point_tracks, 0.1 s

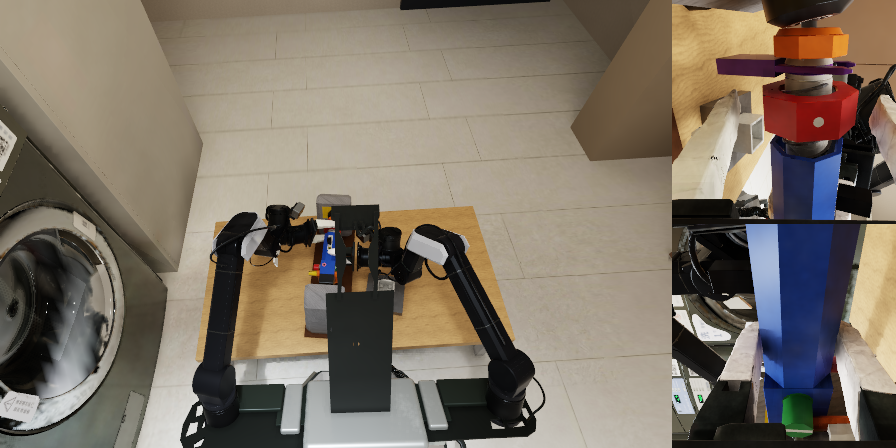R -10 96 1139, -100 -5 9, 4 55 83, 42. L -19 19 1188, 93 -13 34, 23 -51 -83, 81. Camera 1439, -3 -56 -83
0: (372.7, 258.1, 1.129)
1: (332.3, 250.7, 1.113)
2: (333.3, 260.6, 1.165)
10: (292.9, 235.3, 1.147)
11: (333.6, 221.8, 1.146)
12: (326.5, 237.7, 1.230)

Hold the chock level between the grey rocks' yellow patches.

0: (372.7, 258.1, 1.129)
1: (332.6, 254.2, 1.131)
2: (333.0, 257.3, 1.147)
10: (293.2, 234.8, 1.146)
11: (333.9, 221.1, 1.146)
12: (326.8, 237.3, 1.229)
